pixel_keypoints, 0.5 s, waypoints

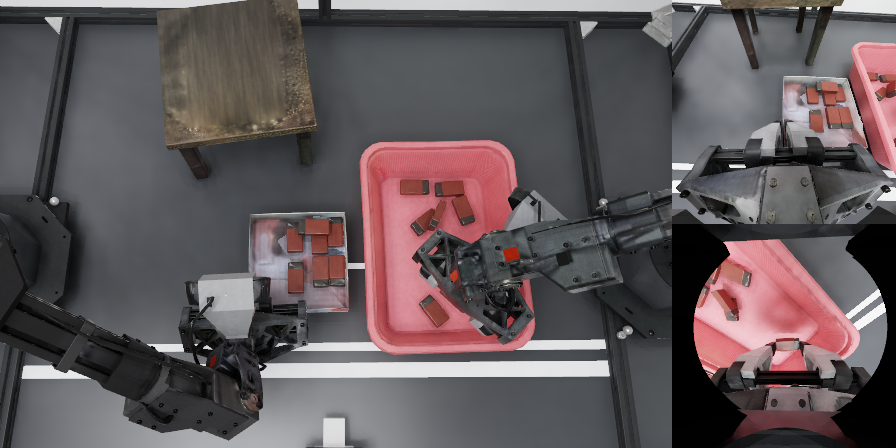R 164 97 753, 0 30 95, 70 68 -21, 43. L -115 81 749, -4 -53 85, 100 -5 2, 2. Camera 795, 1 -29 -96

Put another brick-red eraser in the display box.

R638557408599569421630612424 L406684500421589500409590500
